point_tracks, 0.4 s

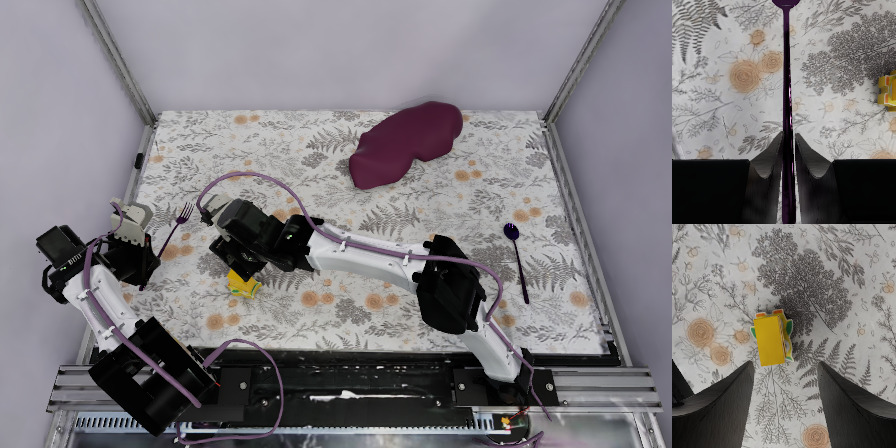R -193 70 920, -60 4 80, 54 -72 44, 46. L -378 74 924, 26 -29 92, 95 28 -17, 7. Camera 969, -1 -51 -86
0: (270.7, 259.1, 0.824)
1: (232.5, 269.9, 0.905)
2: (252.5, 245.9, 0.934)
10: (112.3, 283.9, 0.813)
11: (159.6, 261.6, 0.922)
12: (148.0, 257.8, 0.926)

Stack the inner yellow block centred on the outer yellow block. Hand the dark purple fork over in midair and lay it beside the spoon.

0: (298.4, 243.7, 0.803)
1: (274.5, 250.7, 0.911)
2: (301.0, 237.1, 0.927)
10: (155.7, 283.0, 0.816)
11: (196.8, 260.7, 0.925)
12: (188.3, 257.9, 0.928)
